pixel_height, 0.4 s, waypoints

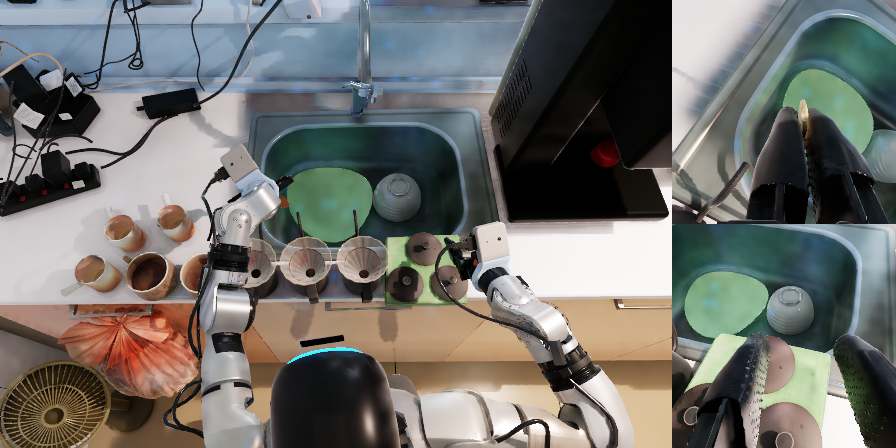R 207 703 308, -23 48 85, 97 1 25, 39. L -167 713 438, -17 74 65, 83 -25 50, 2. Camera 862, -3 90 44, 100 3 0

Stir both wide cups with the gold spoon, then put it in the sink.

R462240159500500500501 L262184148500500500539
